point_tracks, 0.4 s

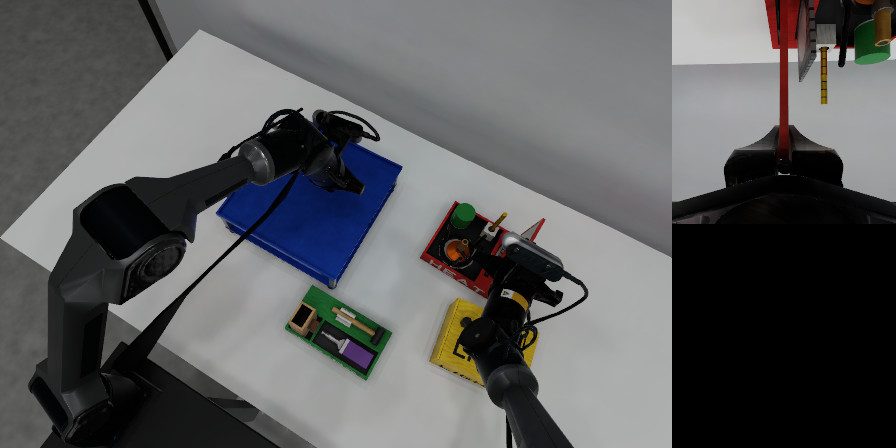R 322 41 726, 51 -57 64, -83 -51 21, 5. L -5 -84 806, 16 11 98, -86 -47 19, 0. Camera 835, 0 -39 -92
0: (508.6, 296.2, 0.649)
1: (533.7, 251.9, 0.724)
2: (520.1, 244.2, 0.729)
10: (320.6, 163.6, 0.688)
11: (328.6, 176.9, 0.808)
12: (337.8, 181.7, 0.804)

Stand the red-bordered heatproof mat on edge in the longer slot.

0: (507.7, 301.4, 0.655)
1: (531.5, 256.4, 0.730)
2: (520.7, 250.1, 0.734)
10: (320.6, 163.5, 0.688)
11: (328.7, 176.9, 0.808)
12: (337.9, 181.7, 0.804)
